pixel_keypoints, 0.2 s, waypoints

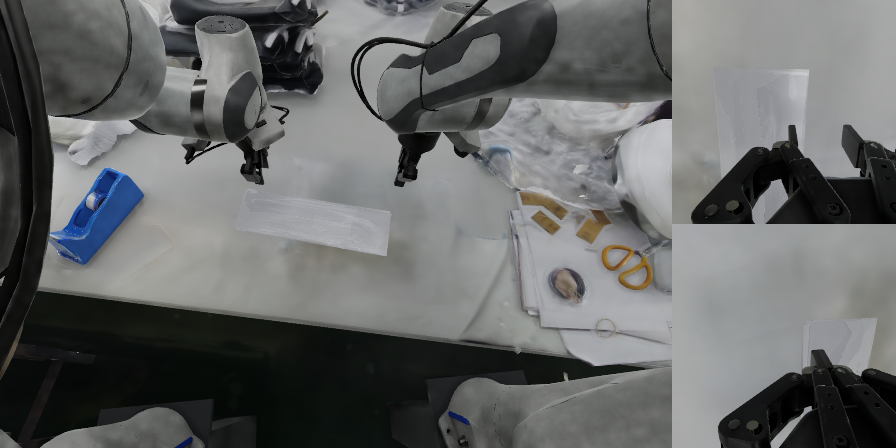R 144 -96 711, -11 58 80, -15 79 -59, 1. L -177 -122 750, -4 47 88, 13 -87 47, 45. Camera 695, 4 -47 -88

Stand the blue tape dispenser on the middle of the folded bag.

R605388377579443403578452410 L371359408389399426388439416
